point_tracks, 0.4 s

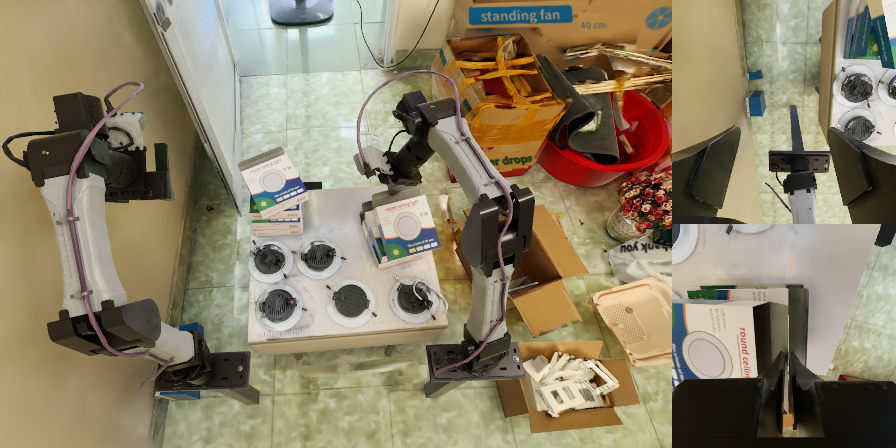R 132 -79 957, -48 51 71, -27 -86 44, 4. L -368 -56 792, 0 0 100, 100 -4 0, 87. Camera 962, -2 -48 -87
0: (424.1, 158.4, 0.872)
1: (393.6, 194.7, 0.952)
2: (390.1, 186.2, 0.962)
10: (113.4, 190.1, 0.672)
11: (174.6, 194.1, 0.792)
12: (119.9, 196.2, 0.792)

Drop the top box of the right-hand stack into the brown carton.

0: (460.7, 171.4, 0.735)
1: (411.6, 195.8, 0.824)
2: (408.6, 185.4, 0.825)
10: (113.4, 190.1, 0.672)
11: (174.6, 194.1, 0.792)
12: (119.8, 196.2, 0.792)
